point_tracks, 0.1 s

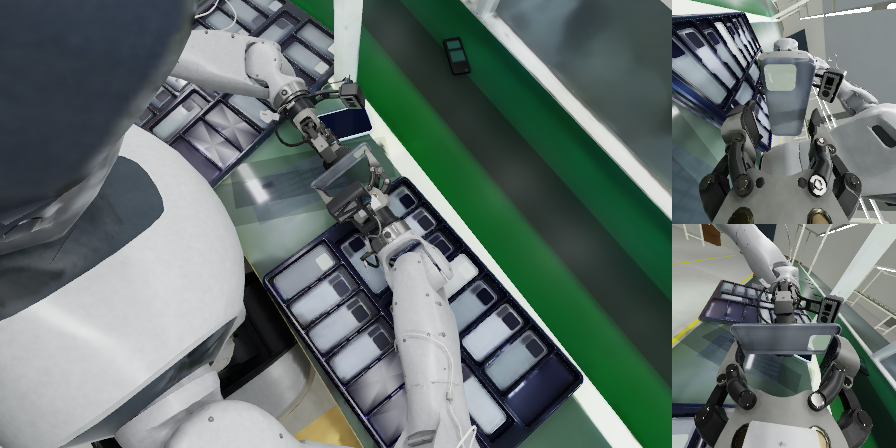R 10 -105 759, -55 -80 25, 78 -60 -17, 111. L 2 -118 763, 55 80 -24, -28 -9 -96, 66. Camera 889, 0 -30 -96
0: (378.2, 218.7, 0.729)
1: (314.7, 189.7, 0.770)
2: (369.2, 146.5, 0.747)
10: (303.3, 115.8, 0.792)
11: (330.3, 156.3, 0.722)
12: (342.9, 167.2, 0.804)

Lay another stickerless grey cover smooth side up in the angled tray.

0: (377.0, 216.9, 0.731)
1: (311.8, 189.5, 0.773)
2: (370.0, 143.3, 0.748)
10: (304.3, 118.2, 0.791)
11: (333.5, 160.7, 0.733)
12: (342.2, 168.1, 0.790)
